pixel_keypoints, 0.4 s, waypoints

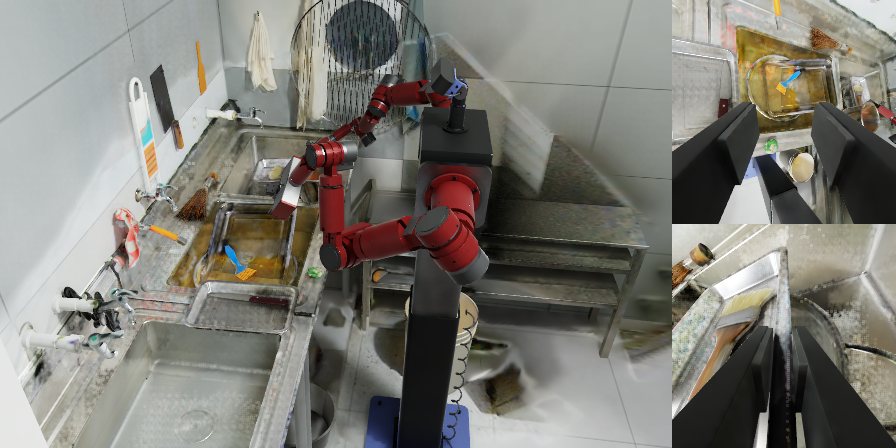R -139 -275 2559, -82 55 16, 7 -18 98, 12. L -165 -53 1670, -41 40 82, 19 -84 50, 40. Camera 1364, 0 -83 -56

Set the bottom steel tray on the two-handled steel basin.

R490382501467405504468405499 L456443500443460499438483501
